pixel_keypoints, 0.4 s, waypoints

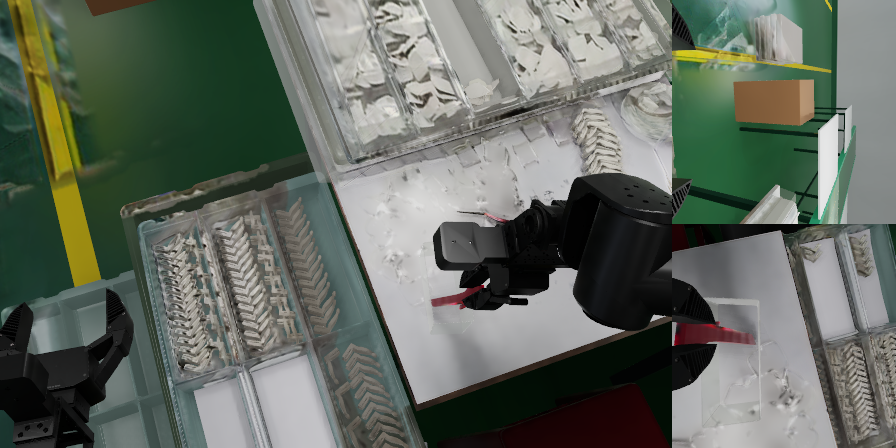R 188 92 923, -26 40 88, -8 -92 39, 16. L -320 82 817, -16 -76 63, 98 -17 5, 94. Camera 969, 0 -40 -92

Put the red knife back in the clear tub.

R674557509634613512632593505
